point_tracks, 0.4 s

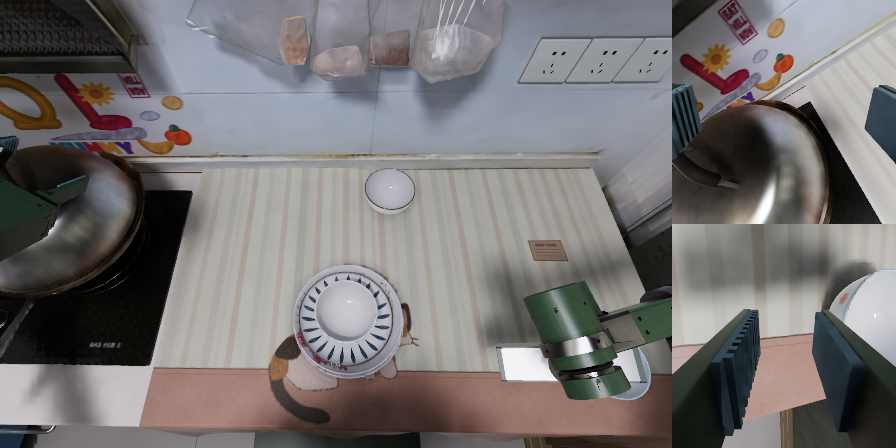R 345 209 571, 39 23 89, 92 -15 -37, 28. L -370 -72 443, 5 -39 92, 85 51 17, 86. Camera 718, -1 -49 -87
0: (561.7, 361.0, 0.464)
1: (531.9, 352.6, 0.580)
2: (565.6, 352.1, 0.562)
10: (-61.2, 197.5, 0.333)
11: (83.2, 188.7, 0.452)
12: (0.2, 143.8, 0.434)

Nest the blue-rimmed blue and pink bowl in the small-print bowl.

0: (586.8, 353.3, 0.479)
1: (567.7, 362.9, 0.581)
2: (602.5, 358.9, 0.560)
10: (-61.0, 197.5, 0.333)
11: (83.3, 188.8, 0.452)
12: (0.3, 143.9, 0.434)
